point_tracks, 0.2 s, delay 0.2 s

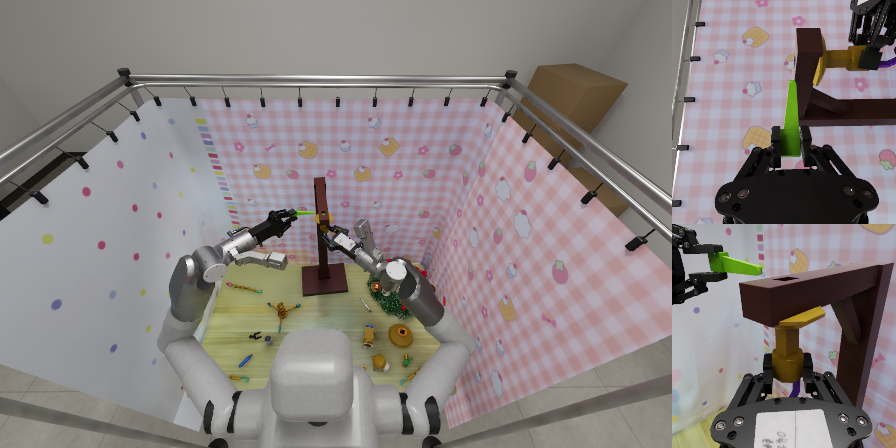R -33 22 862, -78 -53 34, 62 -56 55, 26. L -131 -24 789, 75 -48 46, 0 69 72, 17. Camera 1173, 1 -69 -72
0: (355.7, 251.6, 0.822)
1: (321.2, 234.8, 0.849)
2: (330.3, 226.6, 0.875)
10: (255.9, 236.0, 0.734)
11: (292.6, 220.2, 0.802)
12: (291.1, 211.2, 0.775)

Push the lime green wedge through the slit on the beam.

0: (355.8, 248.3, 0.811)
1: (322.1, 230.4, 0.842)
2: (328.9, 224.3, 0.861)
10: (255.9, 236.0, 0.734)
11: (292.3, 218.4, 0.797)
12: (291.4, 213.0, 0.781)
